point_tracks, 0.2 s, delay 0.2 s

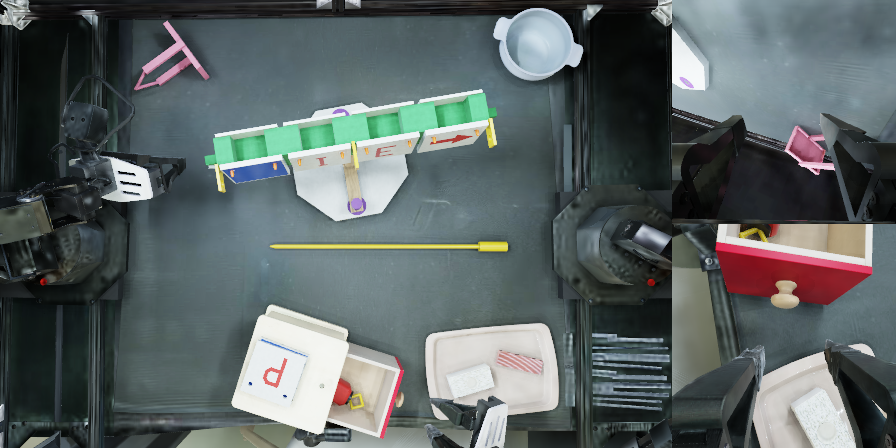R 153 301 749, -60 -22 77, 17 -97 -14, 39. L -278 -101 768, 43 -43 80, -90 -15 40, 62. Camera 862, -1 -4 -100
0: (500.4, 462.4, 0.657)
1: (430.1, 433.9, 0.754)
2: (437.8, 398.9, 0.745)
10: (101.8, 189.2, 0.673)
11: (143.9, 158.9, 0.785)
12: (182.5, 163.6, 0.752)

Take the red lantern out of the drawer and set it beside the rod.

0: (482.0, 473.3, 0.620)
1: (428.4, 434.9, 0.734)
2: (421.1, 405.1, 0.713)
10: (101.8, 189.2, 0.673)
11: (144.0, 158.8, 0.785)
12: (182.5, 163.6, 0.752)
